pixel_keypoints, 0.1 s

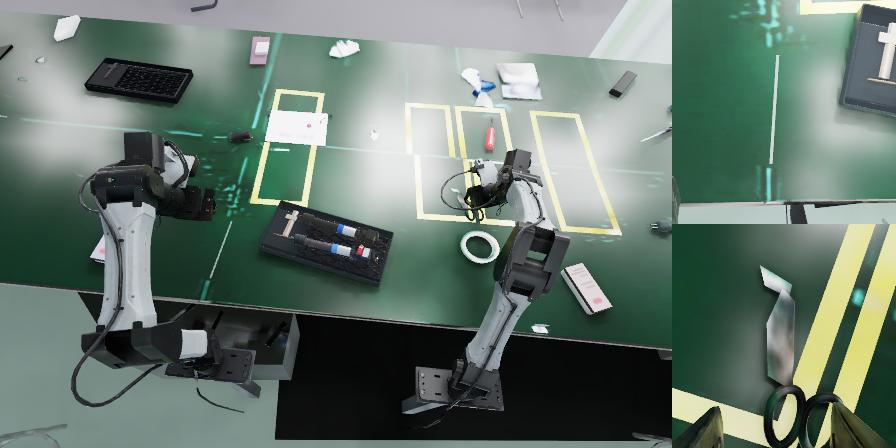R 419 -79 1099, -15 4 99, 96 -24 15, 49. L -320 -39 800, 3 8 100, 99 9 -4, 98. Camera 973, 3 -51 -86

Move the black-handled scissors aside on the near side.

R663454496627467495650458497
